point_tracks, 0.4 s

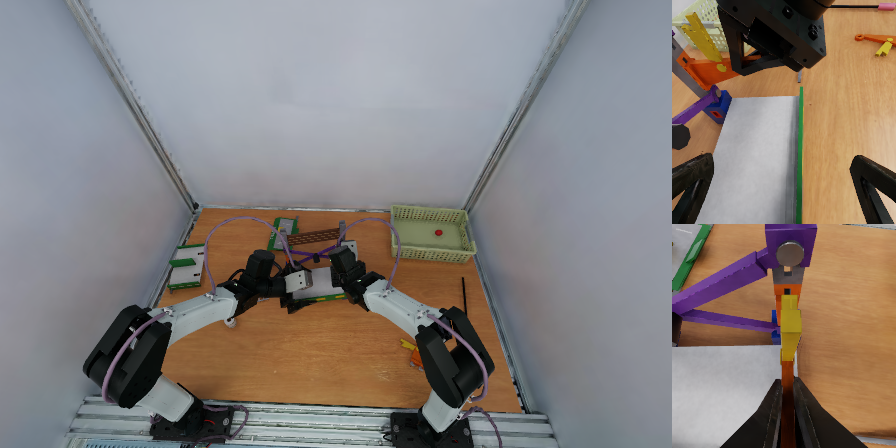R 29 139 891, -9 -9 99, 99 -10 8, 7. L -78 190 838, 81 12 57, 21 85 -48, 92. Camera 895, 0 -63 -77
0: (350.3, 278.2, 0.772)
1: (341.0, 268.0, 0.890)
2: (349.3, 267.1, 0.892)
10: (272.7, 287.2, 0.770)
11: (313.3, 305.5, 0.812)
12: (307.3, 269.7, 0.865)

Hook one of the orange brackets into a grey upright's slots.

0: (350.2, 278.5, 0.772)
1: (337.2, 268.7, 0.889)
2: (352.8, 267.0, 0.893)
10: (272.7, 287.3, 0.770)
11: (313.3, 305.6, 0.812)
12: (307.2, 269.7, 0.865)
